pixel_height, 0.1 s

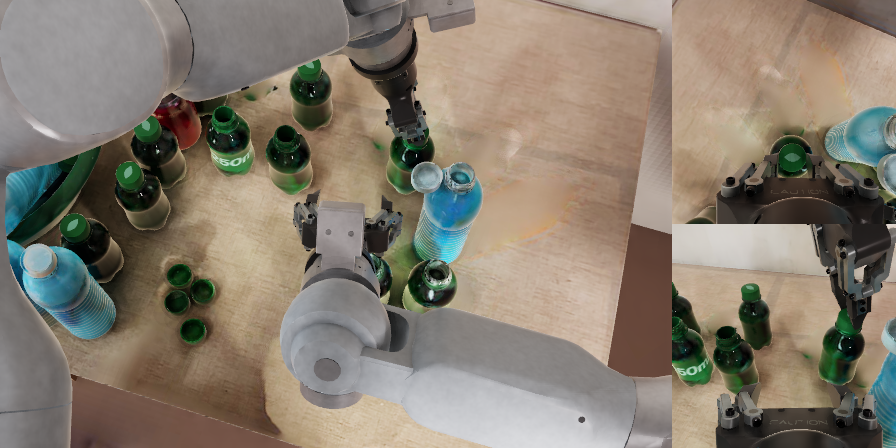R 17 869 405, 7 66 75, 99 0 -10, 74. L 93 832 475, 26 96 5, 16 1 -99, 31. Camera 977, 0 92 39, 100 0 0

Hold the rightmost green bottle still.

R351197108500500500501 L397133146500518499469
